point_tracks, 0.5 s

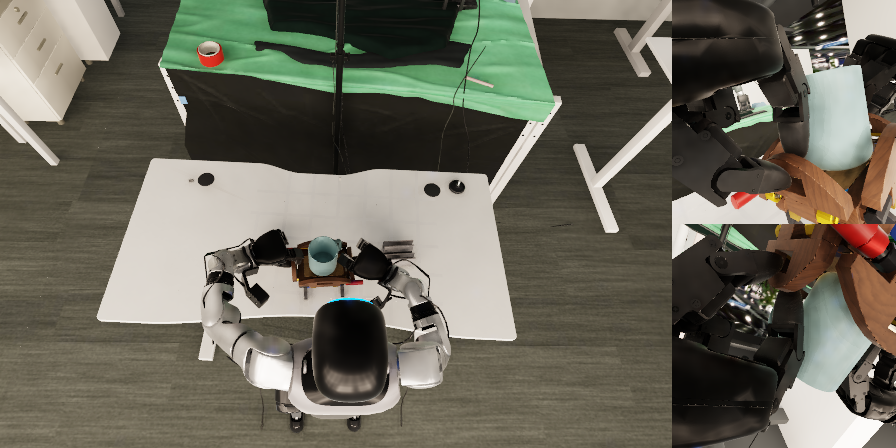R 38 90 1063, -40 -27 87, -87 -19 -46, 13, tips 4 73 129, 3 94 124, -44 44 62. L -114 99 1052, 42 16 89, -88 30 36, 12, tips 18 -72 128, 17 -87 130, -33 -36 59. Camera 1129, 2 -50 -87
0: (371.3, 274.5, 0.958)
1: (355.3, 258.3, 1.071)
2: (344.9, 256.4, 1.056)
3: (0.004, 0.073, 0.129)
4: (0.003, 0.094, 0.124)
5: (-0.044, 0.044, 0.062)
10: (267.6, 256.9, 0.945)
11: (288.3, 262.5, 1.058)
12: (298.5, 259.3, 1.046)
13: (0.018, -0.072, 0.128)
14: (0.017, -0.087, 0.130)
15: (-0.033, -0.036, 0.059)

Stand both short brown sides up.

0: (371.3, 274.9, 0.961)
1: (353.0, 258.1, 1.070)
2: (346.8, 256.9, 1.061)
10: (267.8, 257.6, 0.949)
11: (290.3, 262.6, 1.060)
12: (296.5, 260.6, 1.052)
14: (0.017, -0.088, 0.130)
